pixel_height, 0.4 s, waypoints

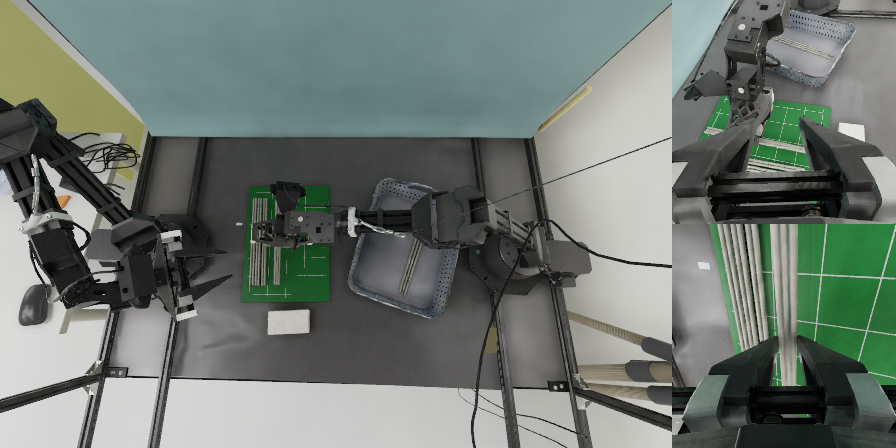R -160 762 174, -34 94 7, 94 34 4, 17. L -214 542 73, 84 46 29, 27 13 -96, 39. Camera 809, 0 96 27, 100 0 0

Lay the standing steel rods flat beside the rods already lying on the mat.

R278240039490499502494 L224265267500500500501
